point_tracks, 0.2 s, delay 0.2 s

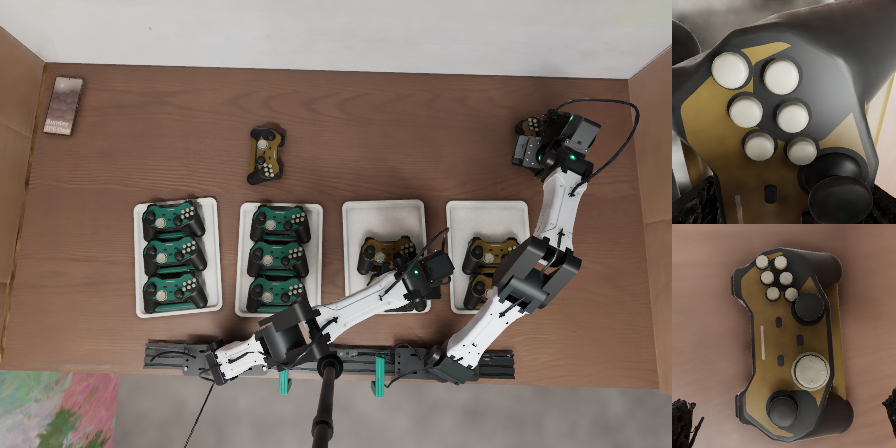R 501 -188 1105, 16 -33 93, 98 16 -11, 91. L 139 158 1072, 2 24 97, 3 97 -24, 63. Camera 1147, 1 -17 -99
0: (553.3, 157.2, 0.994)
1: (516.0, 145.0, 1.112)
2: (562.2, 151.2, 1.099)
10: (400.1, 284.4, 0.956)
11: (395.2, 307.6, 1.062)
12: (393.1, 272.8, 1.082)

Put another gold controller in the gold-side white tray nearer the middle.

0: (553.3, 157.2, 0.994)
1: (515.9, 145.0, 1.112)
2: (562.4, 151.3, 1.099)
10: (398.2, 282.0, 0.977)
11: (391.4, 297.1, 1.088)
12: (390.2, 280.1, 1.098)
